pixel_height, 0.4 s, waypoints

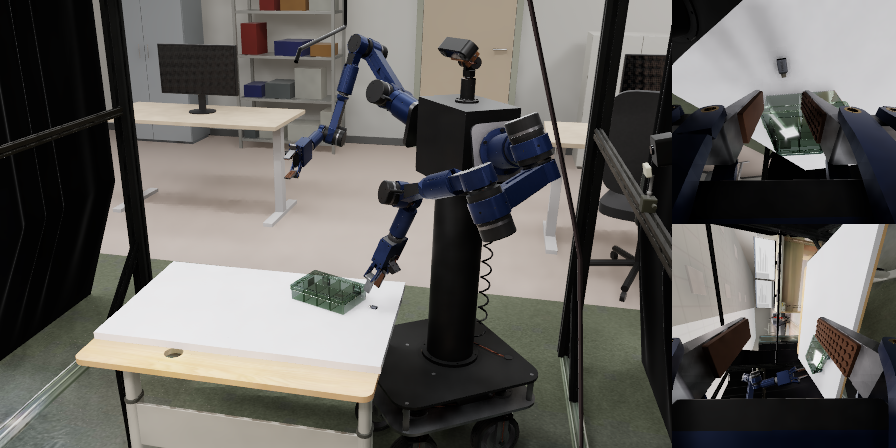R -169 578 2149, -35 19 -92, 0 98 20, 66. L 108 808 1691, -30 92 26, -65 0 -76, 40. Camera 882, 0 34 94, 100 0 0

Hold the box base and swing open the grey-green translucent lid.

R273181270488520510499 L373285074500500500501
